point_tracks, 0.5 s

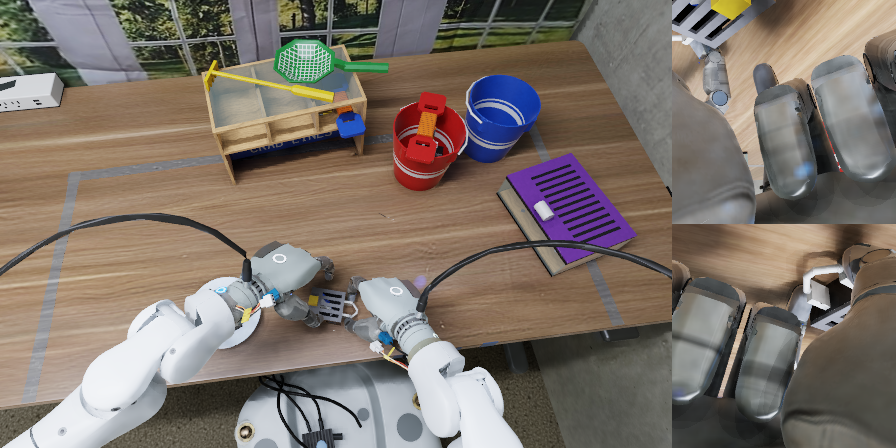R 28 158 778, -30 40 86, -15 87 -46, 26, tips -56 -144 233, -53 -180 234, -23 -143 136, -2 -144 133, 17 -150 125. L -31 126 744, 17 49 86, 18 -87 46, 63, tips -86 127 221, -87 203 222, -45 148 126, -24 151 123, -4 157 116. Camera 772, -1 -47 -89
0: (376.6, 293.6, 0.675)
1: (353.1, 299.1, 0.789)
2: (349.6, 323.5, 0.768)
3: (-0.056, -0.144, 0.233)
4: (-0.053, -0.180, 0.234)
5: (-0.023, -0.143, 0.136)
6: (-0.002, -0.144, 0.133)
7: (0.017, -0.150, 0.125)
10: (301.6, 269.3, 0.641)
11: (323.1, 274.6, 0.763)
12: (313.3, 320.3, 0.725)
13: (-0.086, 0.127, 0.221)
14: (-0.087, 0.203, 0.222)
15: (-0.045, 0.148, 0.126)
16: (-0.024, 0.151, 0.123)
17: (-0.004, 0.157, 0.116)

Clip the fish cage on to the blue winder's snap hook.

0: (378.0, 294.1, 0.672)
1: (355.1, 293.7, 0.791)
2: (350.0, 329.5, 0.761)
3: (-0.061, -0.135, 0.235)
4: (-0.056, -0.188, 0.236)
10: (301.7, 269.3, 0.641)
11: (323.5, 273.0, 0.765)
12: (312.9, 322.2, 0.723)
13: (-0.087, 0.125, 0.221)
14: (-0.088, 0.205, 0.222)
